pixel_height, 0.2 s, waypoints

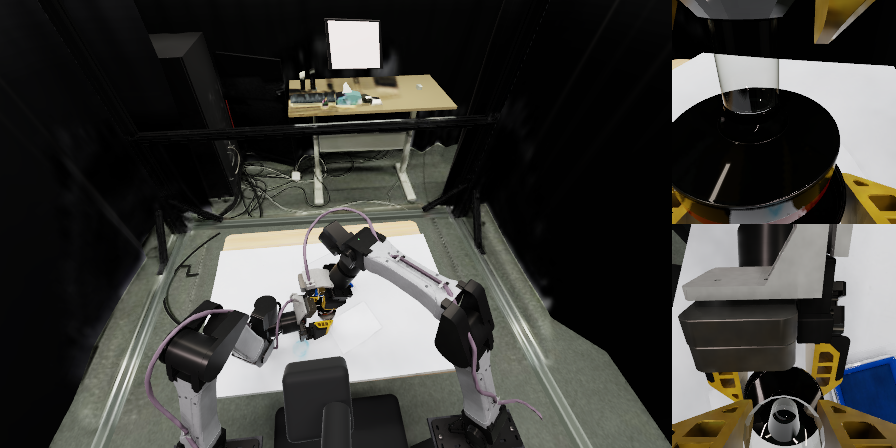R -44 695 359, -48 87 -14, -30 -1 95, 31. L -40 777 352, 94 15 30, 31 -2 -95, 53. Camera 865, -1 74 67, 100 2 0

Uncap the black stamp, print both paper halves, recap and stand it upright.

R326300164499500498469 L326313088500500500460
